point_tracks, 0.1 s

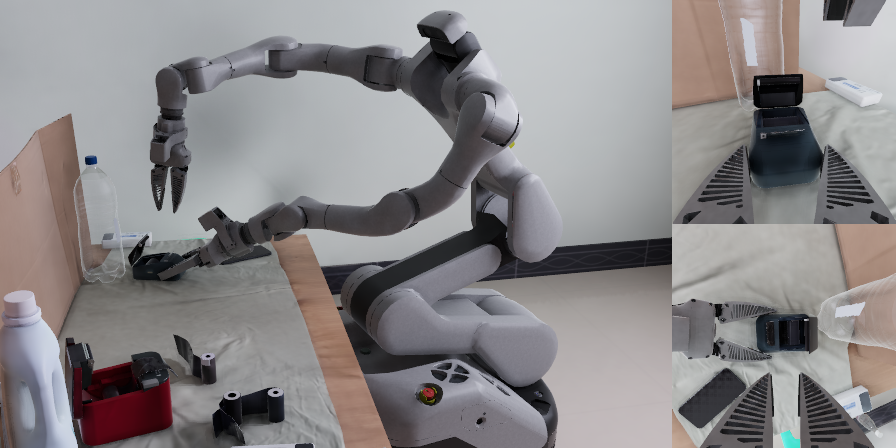R -442 -48 2072, -12 93 36, -98 -16 9, 34. L -429 114 2073, -85 37 37, 25 -33 91, 99. Base. Camera 840, 0 -94 -34
0: (169.5, 162.2, 2.030)
1: (177.5, 207.4, 2.070)
2: (157.9, 204.2, 2.075)
10: (209.1, 251.2, 2.028)
11: (182.5, 258.9, 2.127)
12: (162.6, 276.3, 2.019)
base: (0.000, 0.000, 0.000)

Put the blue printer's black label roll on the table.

0: (168.3, 163.7, 2.028)
1: (176.2, 208.9, 2.069)
2: (156.4, 205.5, 2.074)
10: (209.1, 251.2, 2.028)
11: (179.2, 261.7, 2.108)
12: (166.2, 273.1, 2.037)
